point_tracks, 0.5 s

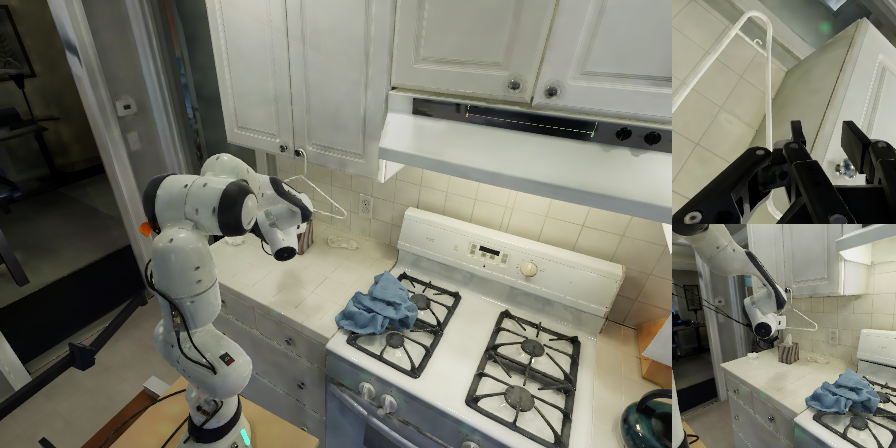R -223 -107 1363, -20 -59 78, -59 -56 -58, 30. Camera 980, 0 -86 -52
0: (278.5, 213.4, 1.269)
1: (280.5, 199.2, 1.378)
2: (271.2, 191.0, 1.349)

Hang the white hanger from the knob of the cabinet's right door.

done
